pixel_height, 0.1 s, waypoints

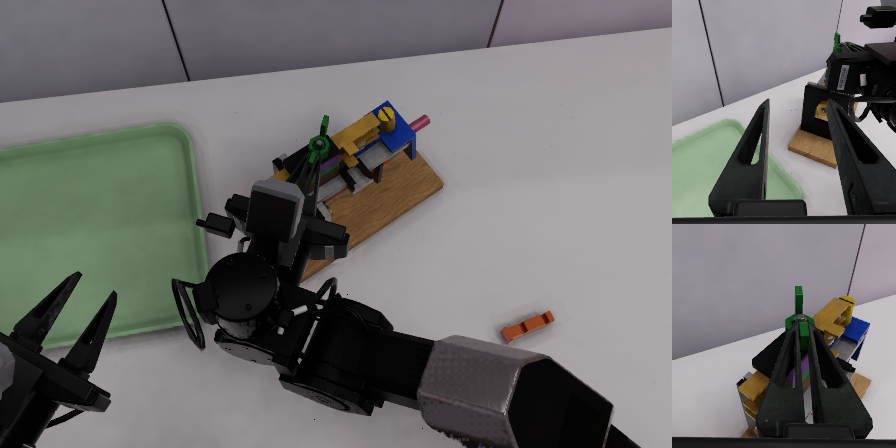R -24 706 333, 31 0 95, 95 -1 -31, 5. L -210 656 185, 46 0 89, 89 0 -46, 34. Camera 912, 0 93 36, 100 0 0

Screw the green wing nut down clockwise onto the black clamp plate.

R311167206500500500519 L091298256500499500501
